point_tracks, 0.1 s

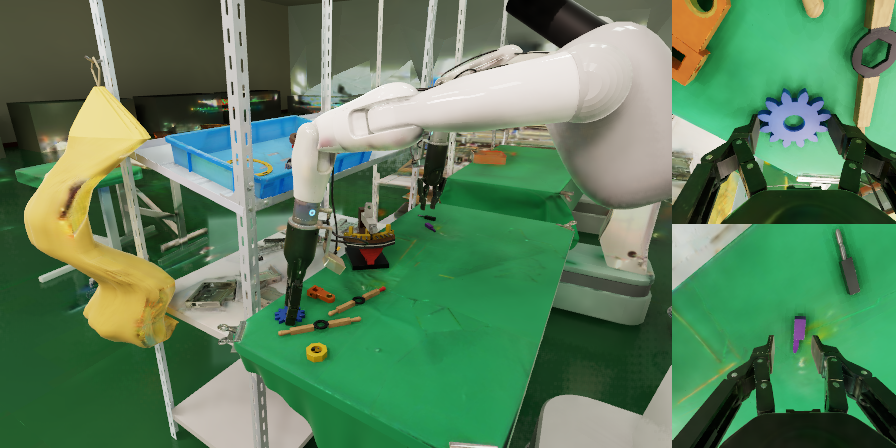R 343 -65 1491, -7 93 36, 90 -10 44, 40. L -112 217 962, -17 93 33, 15 36 -92, 72. Camera 551, 0 -94 -35
0: (432.9, 175.3, 1.448)
1: (421.3, 207.2, 1.478)
2: (434.1, 206.0, 1.504)
10: (296.6, 269.7, 0.922)
11: (290.5, 325.3, 0.919)
12: (288.6, 303.7, 1.004)

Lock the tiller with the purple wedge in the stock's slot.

0: (432.0, 175.2, 1.449)
1: (422.1, 207.5, 1.482)
2: (435.3, 205.4, 1.505)
10: (296.6, 269.7, 0.923)
11: (290.4, 323.7, 0.925)
12: (288.8, 305.0, 0.999)
